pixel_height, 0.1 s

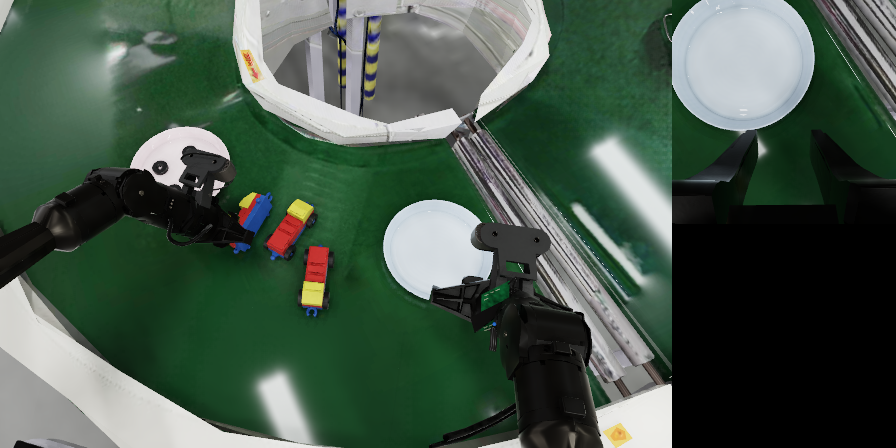R 194 634 193, 7 89 46, 99 0 -16, 37. L -172 716 320, 37 91 18, -87 27 42, 29. Camera 748, -1 90 43, 100 1 0

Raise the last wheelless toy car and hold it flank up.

R484293114500500500501 L228223068500500501471
